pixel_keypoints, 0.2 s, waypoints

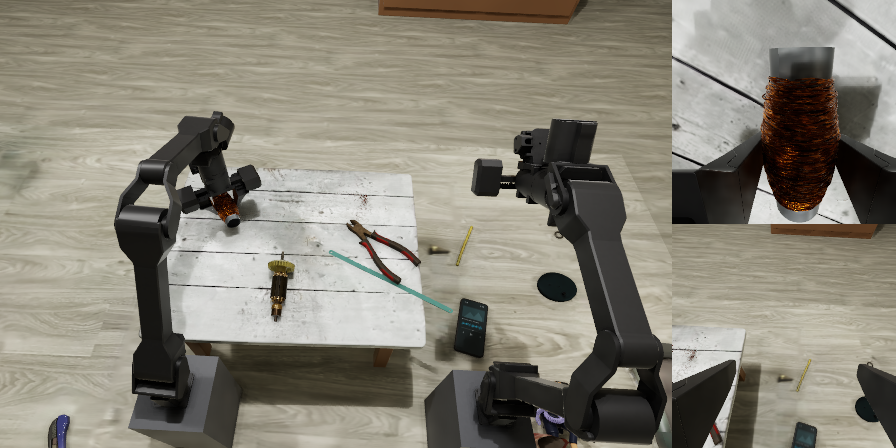R 330 -95 759, 4 -29 96, 100 4 -3, 86. L -270 -40 993, -3 58 81, 88 -37 29, 42. Camera 1140, 2 -57 -82

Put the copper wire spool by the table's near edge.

R705443500648422500705425500 L376429492390477486383482499
